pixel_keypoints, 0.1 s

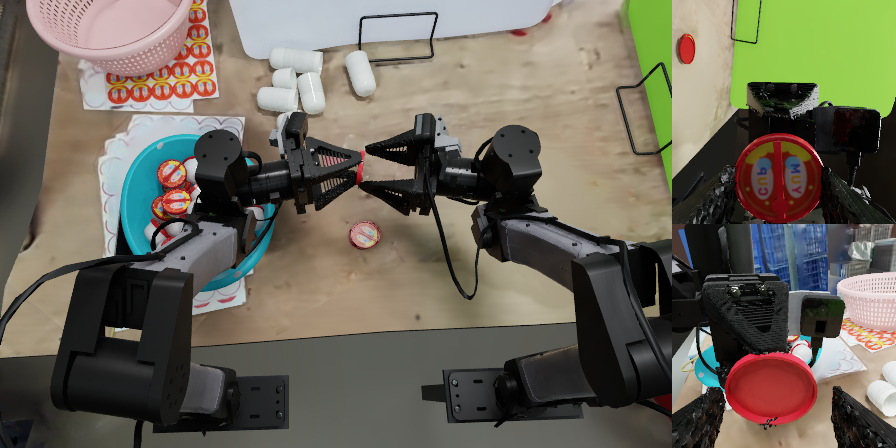R 50 -80 679, -99 -12 8, 15 -88 45, 61. L 24 -78 678, 98 -18 9, 0 -46 -89, 48. Camera 815, -1 -33 -94

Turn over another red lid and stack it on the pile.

R649435482558455503565391503 L416433484503403512498435497
